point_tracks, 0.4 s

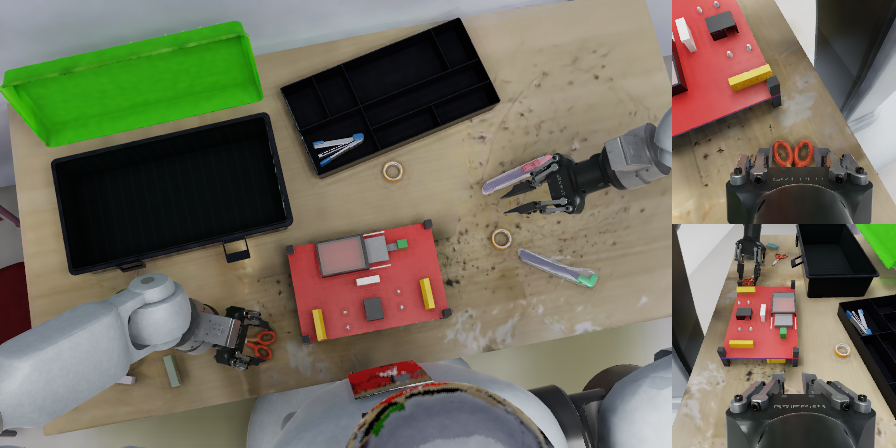R 267 -31 1211, -70 28 66, -19 -96 20, 21. L -118 204 1317, 45 27 85, -22 96 -19, 50. Camera 1343, 0 -20 -98
0: (577.6, 180.2, 1.132)
1: (511.0, 216.9, 1.207)
2: (504.7, 191.8, 1.215)
10: (225.1, 334.0, 1.215)
11: (261.1, 365.3, 1.311)
12: (270.8, 324.5, 1.324)

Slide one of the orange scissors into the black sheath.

0: (577.6, 180.3, 1.132)
1: (511.0, 217.0, 1.208)
2: (504.9, 192.0, 1.216)
10: (227.0, 331.1, 1.161)
11: (269.7, 347.7, 1.261)
12: (273.2, 330.2, 1.265)
